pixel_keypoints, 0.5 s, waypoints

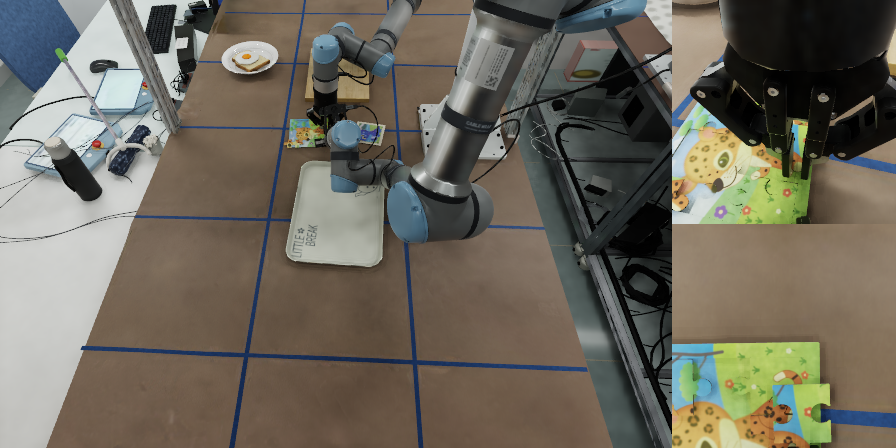R -32 -324 1423, 1 58 81, 100 -2 1, 12. L -17 -277 1392, -15 -13 98, 98 -18 12, 0. Camera 984, -1 -59 -81

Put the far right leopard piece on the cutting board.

R490318501485361501497361501 L500375500498378500492379500
